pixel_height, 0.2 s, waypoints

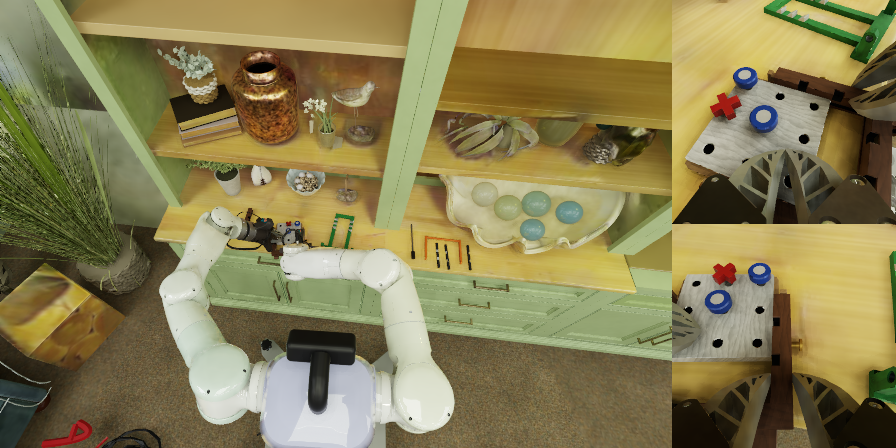R -120 1196 664, -3 78 63, 100 1 4, 16. L -201 1199 704, 64 71 27, 39 0 -92, 0. Camera 1222, 1 84 54, 100 -1 0

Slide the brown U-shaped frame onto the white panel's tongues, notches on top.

R302244026500500500484 L282237023500500500501
